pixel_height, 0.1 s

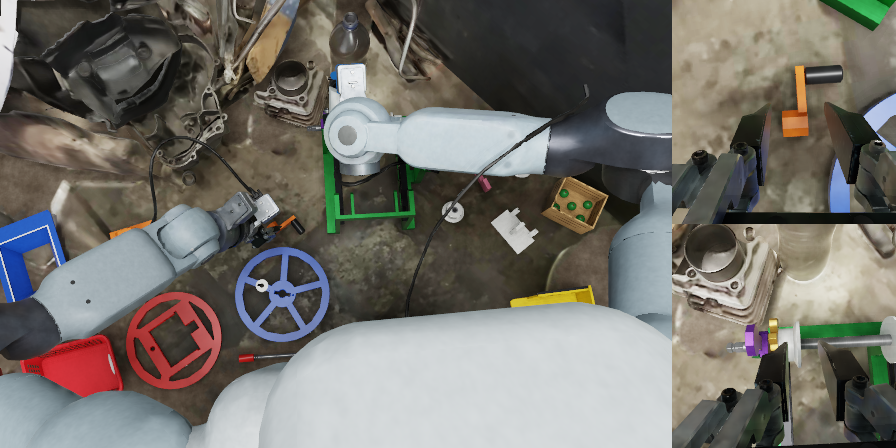R 20 964 429, -3 88 47, 100 0 6, 21. L -132 1115 254, 36 89 29, 59 3 -81, 35. Camera 1194, 0 98 22, 100 0 0

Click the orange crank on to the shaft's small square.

R347115230500500500501 L273225073497497501499
